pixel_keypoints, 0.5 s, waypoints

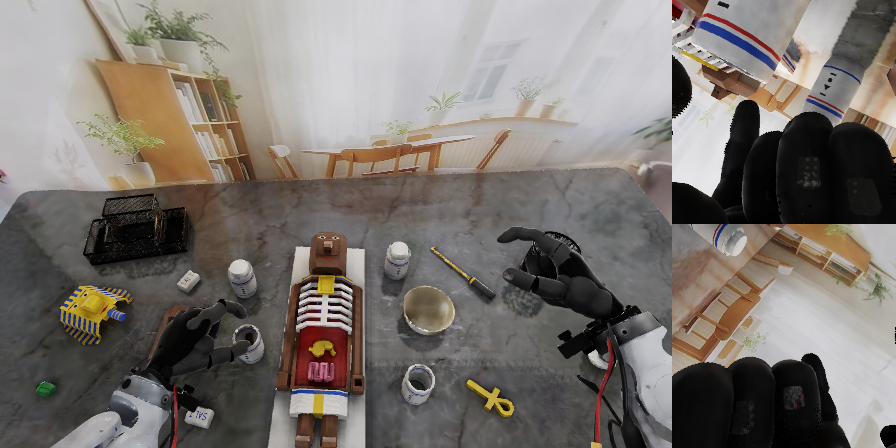R 253 59 590, -97 -21 10, -21 65 -73, 58, tips -35 -112 221, -17 -182 209, -6 -114 116, 1 -118 100, 4 -112 83. L -161 183 673, 91 7 41, -21 -78 59, 38, tips -21 143 198, -10 184 190, -14 134 98, -5 130 90, 3 129 80. Camera 714, 0 -66 -75

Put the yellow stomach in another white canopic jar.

R750586500665530503670590497t501500500i500500500m500500500 L339638452414637452415662479t518518490i512477488m500500500
